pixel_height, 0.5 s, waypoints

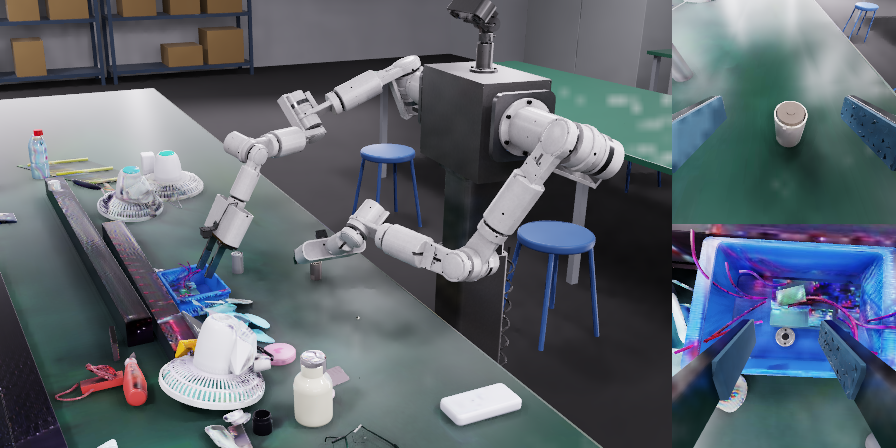R -331 795 1846, -43 88 -22, -49 -2 87, 50. L -56 810 1959, -30 49 82, 94 -2 35, 94. Camera 880, 0 34 94, 100 0 0

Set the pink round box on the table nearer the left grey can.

R206269085500500500501 L289303050455467465499
